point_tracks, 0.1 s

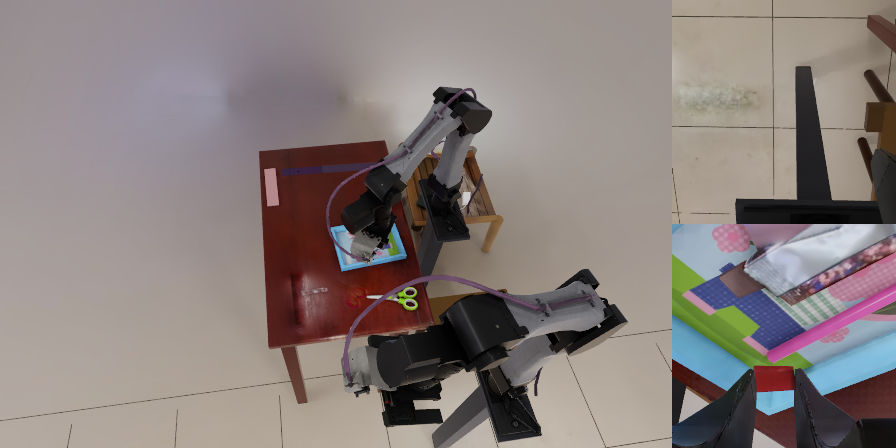R 122 21 1229, 0 56 83, -91 -34 23, 16. L 112 283 752, -43 58 70, -14 -80 58, 86. Camera 1076, 0 -57 -82
0: (384.0, 205.7, 1.130)
1: (386.3, 233.7, 1.225)
2: (374.1, 229.2, 1.233)
10: (444.6, 366.3, 0.668)
11: (395.4, 360.8, 0.783)
12: (409.7, 425.2, 0.721)

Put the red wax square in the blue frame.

0: (385.1, 212.9, 1.152)
1: (387.1, 240.0, 1.247)
2: (376.2, 235.3, 1.256)
10: (444.5, 366.3, 0.668)
11: (395.3, 360.7, 0.783)
12: (409.7, 425.3, 0.721)
